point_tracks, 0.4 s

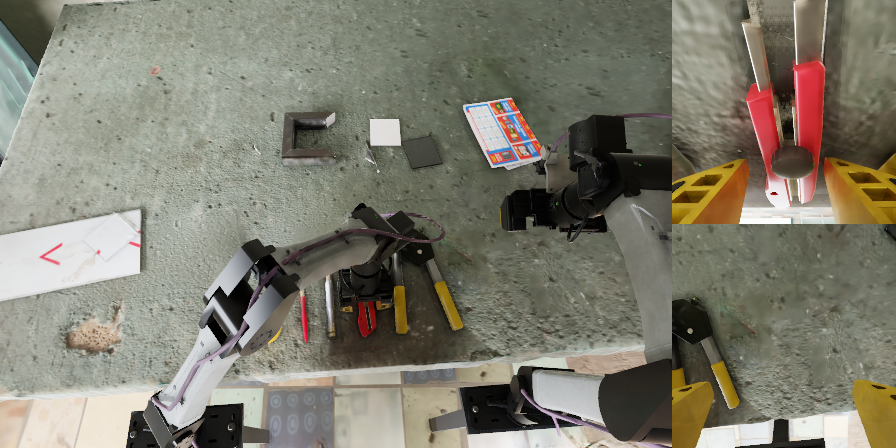R 357 -7 712, 4 19 98, 100 1 -4, 93. L 60 171 852, 3 69 72, 100 -7 2, 52. Camera 847, -2 -48 -88
0: (576.8, 203.4, 0.595)
1: (507.2, 219.8, 0.715)
2: (572.8, 220.3, 0.710)
10: (365.7, 270.5, 0.766)
11: (381.5, 304.1, 0.853)
12: (347.5, 306.6, 0.852)

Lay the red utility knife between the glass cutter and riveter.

0: (576.8, 203.5, 0.595)
1: (506.8, 219.9, 0.715)
2: (573.2, 220.4, 0.710)
10: (360.3, 257.8, 0.708)
11: (378.6, 293.4, 0.798)
12: (339.7, 296.5, 0.796)
